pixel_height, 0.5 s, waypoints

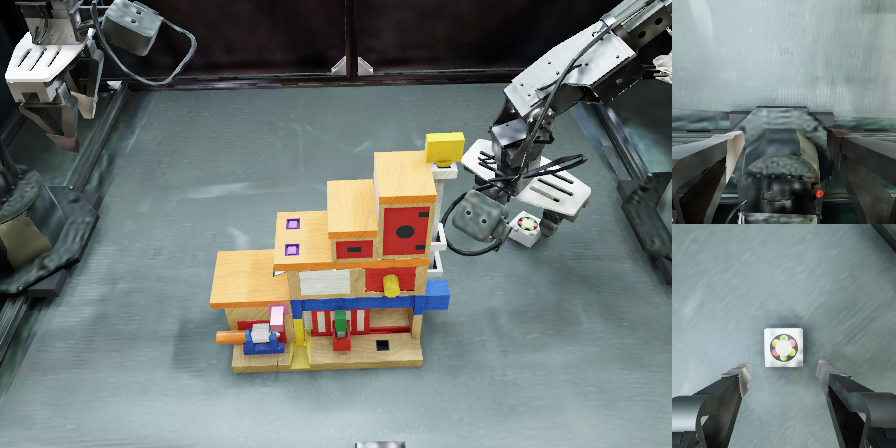R 232 544 561, 18 97 19, 72 0 -70, 57. L -305 377 559, 0 100 0, 0 0 -100, 59. Camera 586, -2 70 72, 100 3 0

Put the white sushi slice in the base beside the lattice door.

R522230021500499500501 L079126209500500500501
